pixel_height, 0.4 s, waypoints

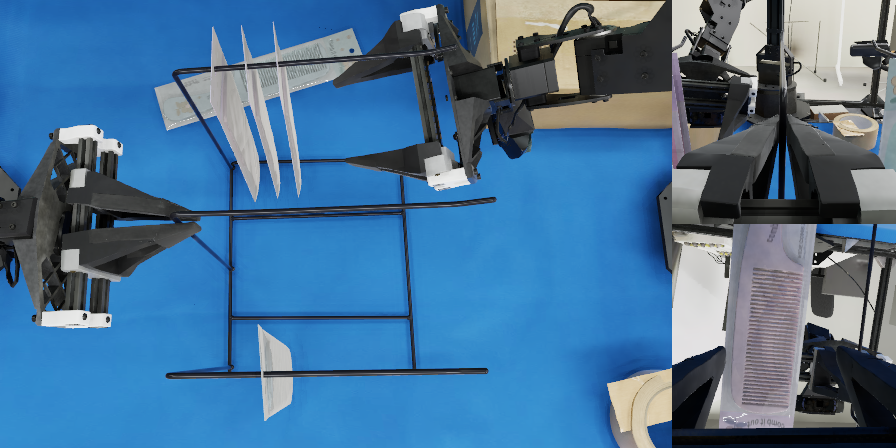R 17 485 214, -93 34 -10, 15 12 -98, 67. L -115 420 102, 98 -17 3, 3 0 -100, 2. Camera 680, 0 97 23, 100 0 0

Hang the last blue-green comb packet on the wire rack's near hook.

R407103192560474492501 L178222260500500500498
